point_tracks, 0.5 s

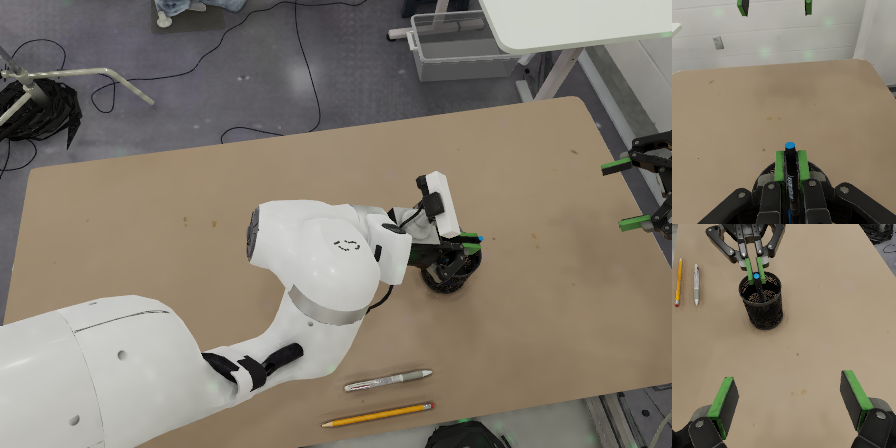R 398 -38 627, -79 25 56, 2 -91 42, 82. L 206 30 668, 89 6 45, 16 89 -44, 9. Camera 752, 0 -43 -90
0: (714.8, 171.9, 0.559)
1: (618.2, 229.9, 0.605)
2: (600.4, 168.1, 0.648)
10: (405.3, 240.2, 0.615)
11: (471.6, 251.6, 0.662)
12: (466.2, 234.9, 0.674)

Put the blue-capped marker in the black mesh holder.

10: (403.3, 244.6, 0.629)
11: (470.8, 261.4, 0.671)
12: (461.6, 232.9, 0.693)
